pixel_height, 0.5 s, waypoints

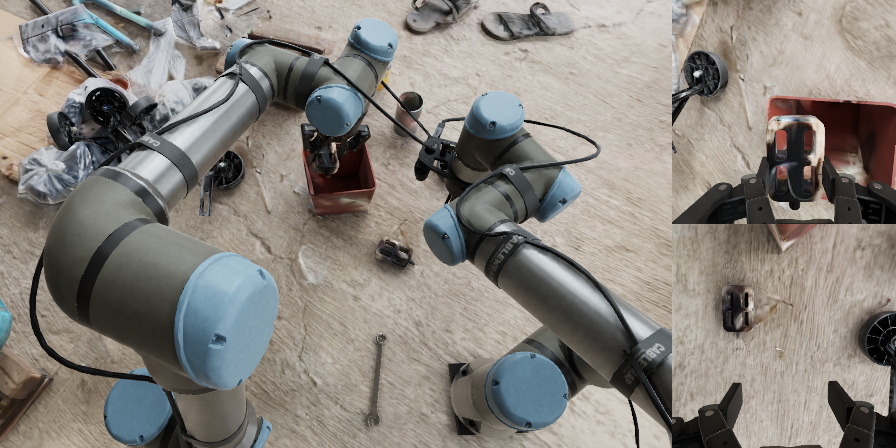R 227 836 401, 0 100 0, 43 0 90, 80. L -28 818 520, -26 96 -6, 95 27 17, 50. Camera 999, -1 91 41, 100 1 0

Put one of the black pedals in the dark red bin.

R450210163500500500499 L329171118500500500460
